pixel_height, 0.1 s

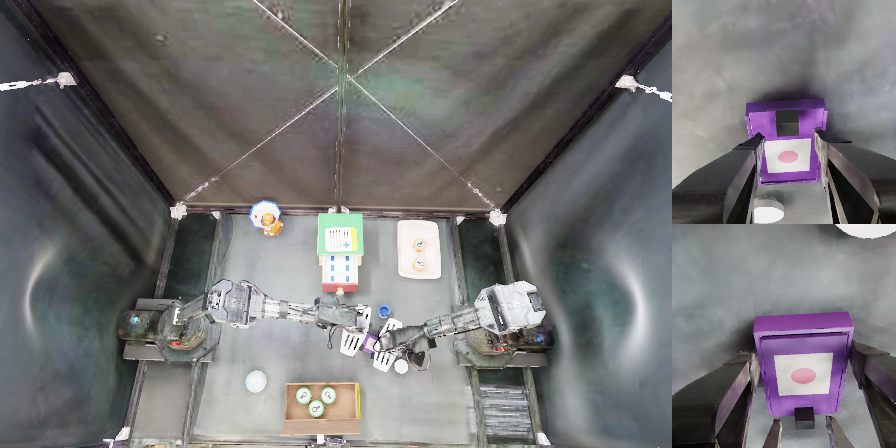R 150 1242 168, -11 99 4, -38 0 -93, 53. L 100 1224 189, 21 98 -8, 38 -1 92, 30. Camera 1258, 1 90 43, 100 -1 0

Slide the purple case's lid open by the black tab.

R378347016500500500486 L362339031500500501499
